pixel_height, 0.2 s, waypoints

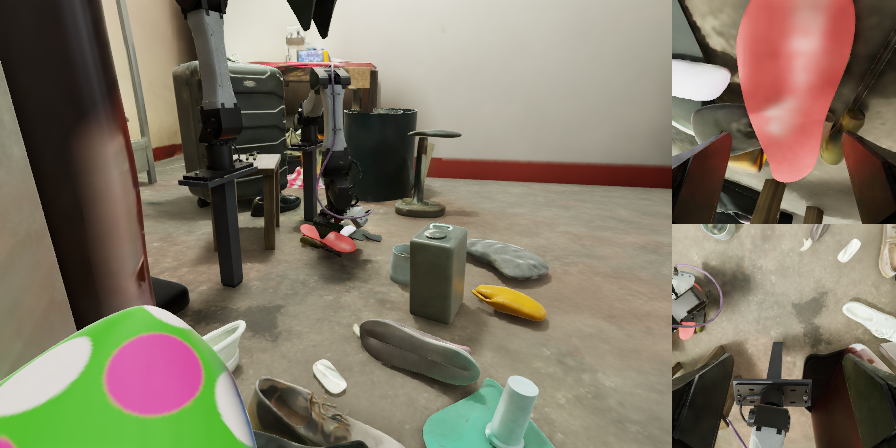R -36 -119 758, 45 88 -14, -31 1 -95, 87. L -15 428 1142, 12 96 24, -53 26 -81, 86. Camera 490, 0 34 94, 100 0 0

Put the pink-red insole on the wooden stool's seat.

R317025609 L333235042497499499501
